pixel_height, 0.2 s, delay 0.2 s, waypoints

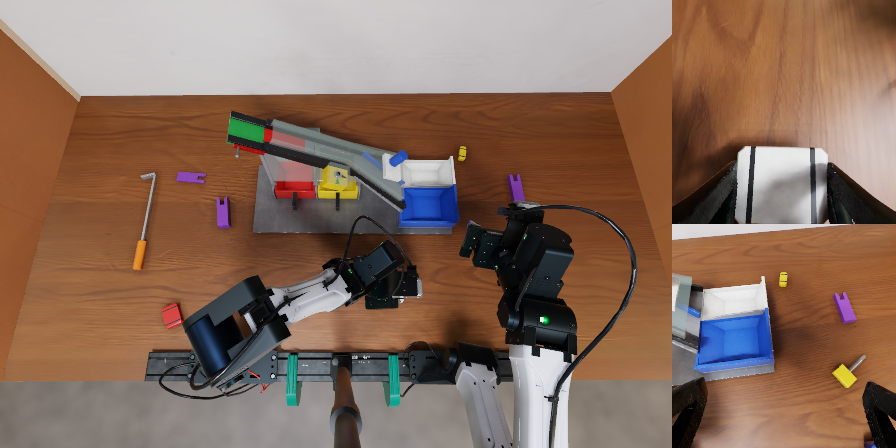R 305 655 209, 14 65 75, 98 0 -18, 96. L 136 854 121, 58 81 -3, -1 -3 -100, 52. Camera 891, -1 95 32, 100 1 0

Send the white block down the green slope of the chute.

R495231236501500500500 L373262127514466502459
